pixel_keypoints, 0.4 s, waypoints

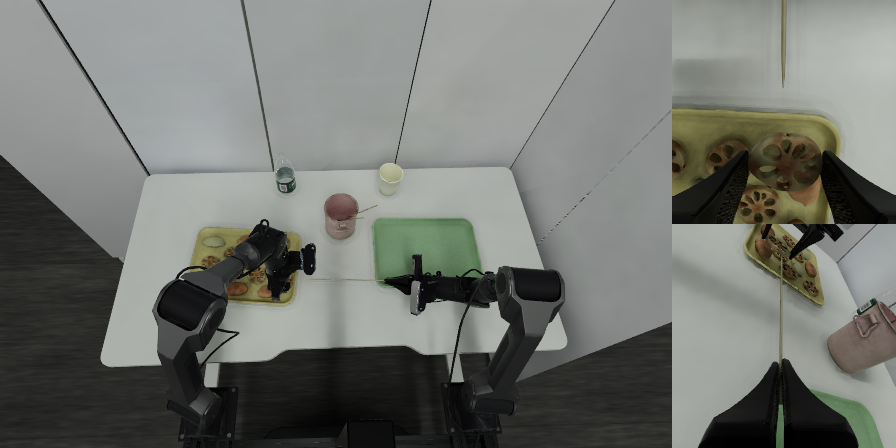R 141 150 1035, -88 -6 47, 1 -99 -11, 1. L -139 146 1046, 3 51 86, -4 86 -51, 56. Camera 1034, 2 -50 -86

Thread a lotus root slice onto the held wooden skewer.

R599594500553589500553581501 L446550494452597497454562493
